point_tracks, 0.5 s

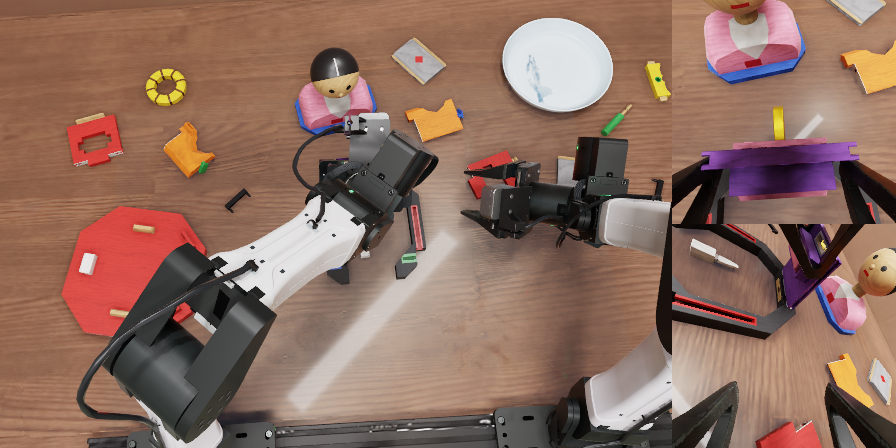R 204 -47 857, -82 -18 55, 3 -96 -27, 59. L 41 -78 842, 1 -36 93, 100 0 -1, 80. Camera 850, -2 -33 -94
0: (552.8, 206.0, 0.791)
1: (468.5, 218.2, 0.867)
2: (473.6, 167.2, 0.846)
10: (366.7, 197.4, 0.730)
11: (397.3, 171.3, 0.841)
12: (329.9, 171.5, 0.843)

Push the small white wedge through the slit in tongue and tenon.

0: (552.7, 206.1, 0.791)
1: (468.4, 218.6, 0.867)
2: (473.5, 167.0, 0.846)
10: (365.6, 199.1, 0.722)
11: (400.7, 171.3, 0.832)
12: (323.4, 172.1, 0.833)
